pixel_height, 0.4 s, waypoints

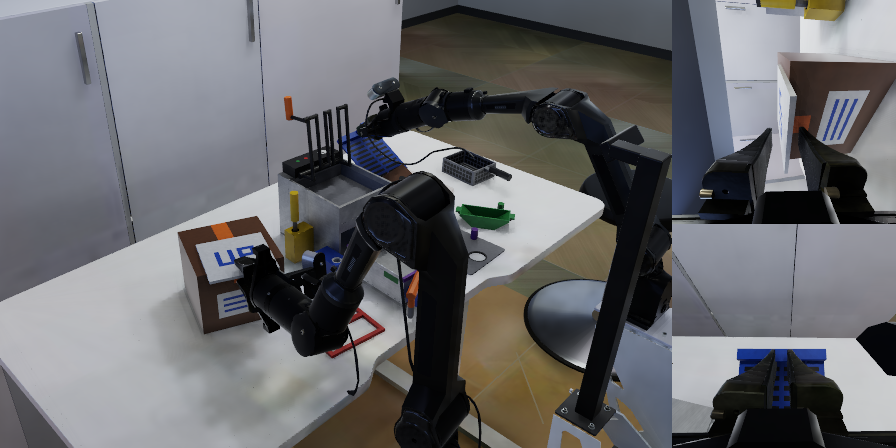R 66 614 1428, -63 47 62, 71 0 71, 12. L -144 637 902, -58 12 81, 7 99 -10, 31. Camera 762, 0 52 86, 100 0 0

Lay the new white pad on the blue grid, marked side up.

R364127153501499502488 L245272124500500501469
